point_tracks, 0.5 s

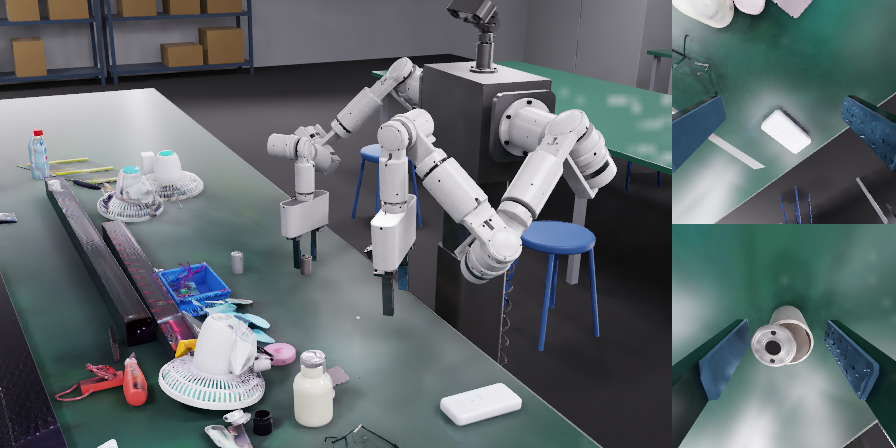R -83 99 2177, 0 94 35, 64 -27 72, 59. L 115 138 1519, 5 92 39, 34 -38 86, 94. Camera 880, 0 -94 -34
0: (305.3, 219.0, 2.135)
1: (296.1, 264.4, 2.149)
2: (315.3, 255.7, 2.205)
10: (394.9, 238.9, 1.472)
11: (404.0, 282.8, 1.567)
12: (387.5, 310.1, 1.470)

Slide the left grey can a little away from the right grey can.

0: (305.4, 219.0, 2.135)
1: (297.3, 263.8, 2.152)
2: (314.2, 256.2, 2.202)
10: (394.9, 239.0, 1.472)
11: (404.1, 282.9, 1.567)
12: (387.7, 310.2, 1.470)
